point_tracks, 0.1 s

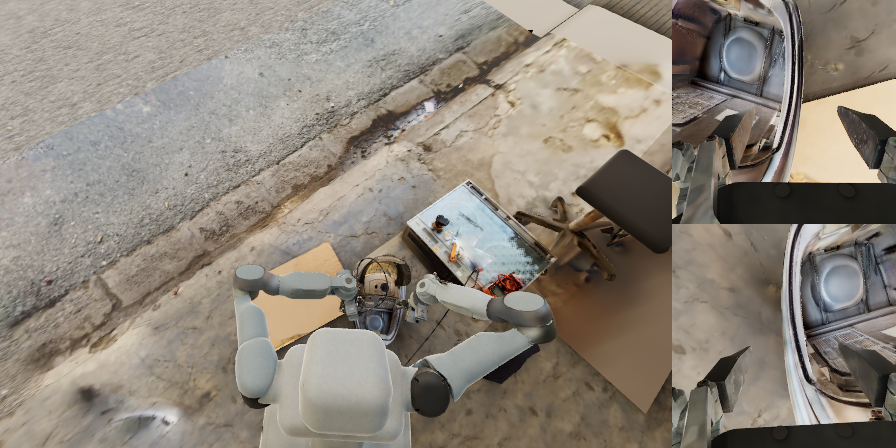R 317 409 1331, -13 52 84, -95 -31 4, 77. L 80 399 1324, 15 55 82, -97 23 2, 72. Camera 1568, 0 -44 -90
0: (413.6, 304.8, 1.229)
1: (414.4, 315.5, 1.329)
2: (394.3, 308.8, 1.333)
10: (350.6, 301.9, 1.225)
11: (343.8, 312.6, 1.325)
12: (363.2, 308.1, 1.322)

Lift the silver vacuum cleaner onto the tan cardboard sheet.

0: (411.9, 304.7, 1.237)
1: (413.1, 315.1, 1.336)
2: (393.1, 309.2, 1.339)
10: (351.8, 302.7, 1.232)
11: (344.1, 312.0, 1.335)
12: (363.6, 308.4, 1.332)
